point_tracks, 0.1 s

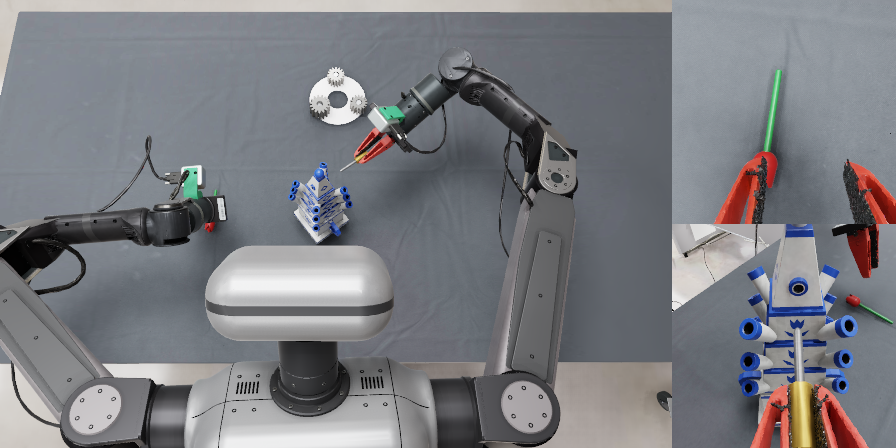R 54 -133 1008, -74 63 24, -58 -78 25, 11. L -266 -37 1096, 5 -18 98, 99 -8 -6, 36. Camera 1142, 1 -31 -95
0: (412.4, 112.4, 0.979)
1: (368.8, 161.0, 1.004)
2: (359.2, 148.9, 1.012)
10: (190.5, 215.7, 0.978)
11: (221.9, 205.3, 1.094)
12: (195.8, 207.5, 1.098)

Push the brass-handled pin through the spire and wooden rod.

0: (408.2, 112.1, 0.976)
1: (363.2, 159.1, 1.001)
2: (356.9, 151.4, 1.006)
10: (188.6, 224.4, 0.989)
11: (219.3, 211.1, 1.104)
12: (194.0, 212.6, 1.107)
